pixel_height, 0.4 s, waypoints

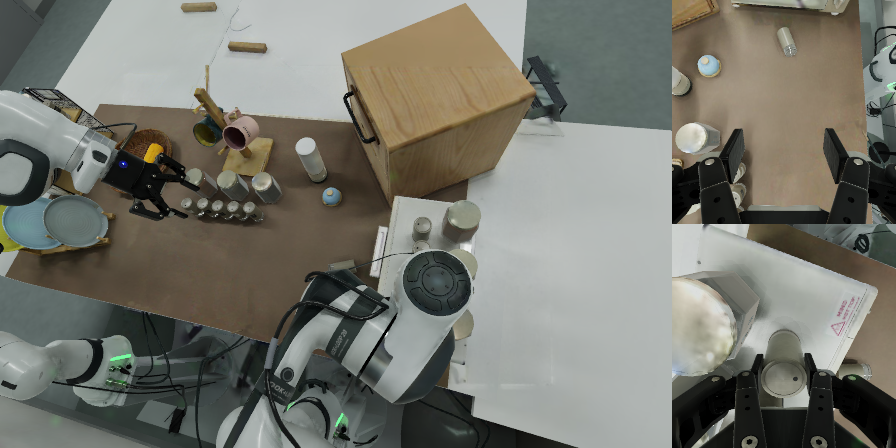R 44 681 77, -1 100 5, -99 0 -11, 40. L -439 582 300, 53 83 -16, -19 -6 -98, 68. Camera 936, -16 92 36, 98 17 0

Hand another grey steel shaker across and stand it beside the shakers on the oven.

R414303255500499500460 L190201355500500500501
